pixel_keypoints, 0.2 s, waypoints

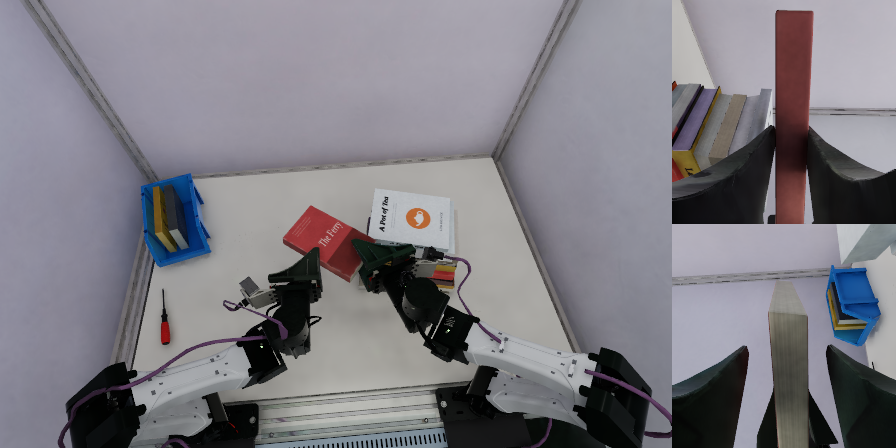R 50 55 787, -40 -74 54, 2 58 81, 56. L -49 66 785, -5 -84 55, -2 -55 -84, 21. Camera 976, -2 -54 -84

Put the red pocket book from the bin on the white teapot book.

R550610502523525503522550497 L478628500476544511478550489
